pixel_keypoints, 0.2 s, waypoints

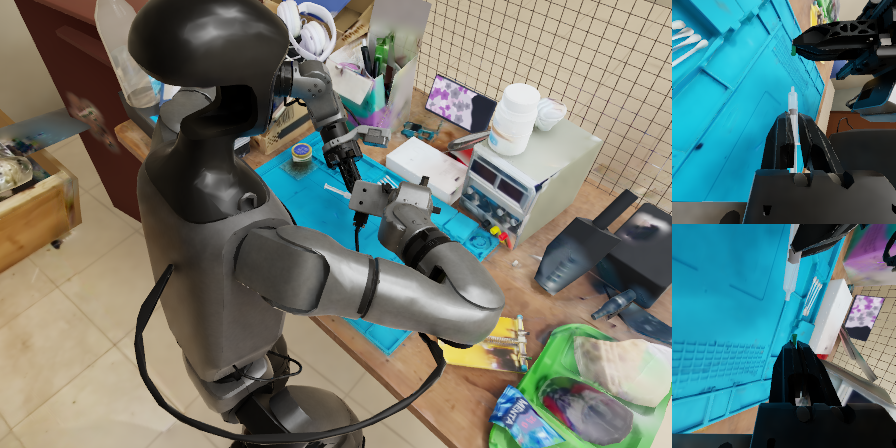R 119 -22 852, 12 1 99, 26 -97 -2, 3. L 41 -48 876, 36 93 -5, -16 1 -99, 9. Camera 688, 0 -66 -75

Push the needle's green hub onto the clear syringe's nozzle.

R571484501566496501571481501 L497364501522459506524460496
